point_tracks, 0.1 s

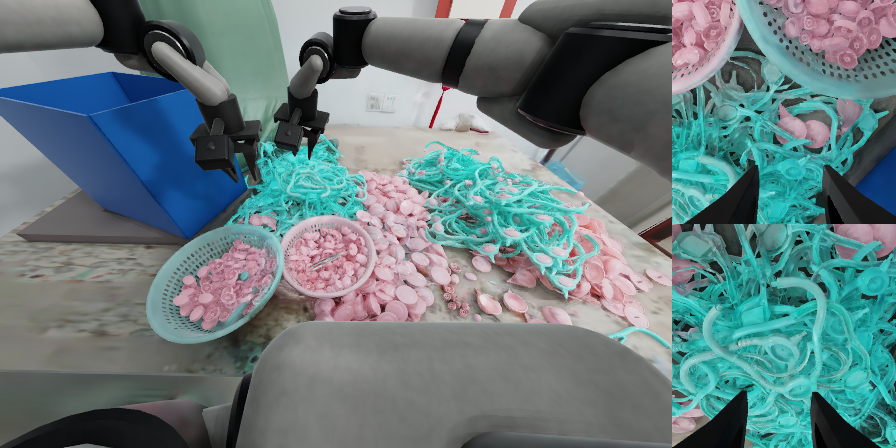R -80 -171 480, -14 58 81, -97 -22 0, 33. L -180 -96 397, 0 70 72, -98 13 -13, 33. Base. Camera 453, 1 -70 -72
0: (302.8, 98.7, 0.384)
1: (313.3, 155.2, 0.481)
2: (291.9, 150.3, 0.480)
10: (220.1, 108.3, 0.311)
11: (230.9, 176.9, 0.394)
12: (258.8, 174.3, 0.401)
base: (0.000, 0.000, 0.000)

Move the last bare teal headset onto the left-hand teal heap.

done
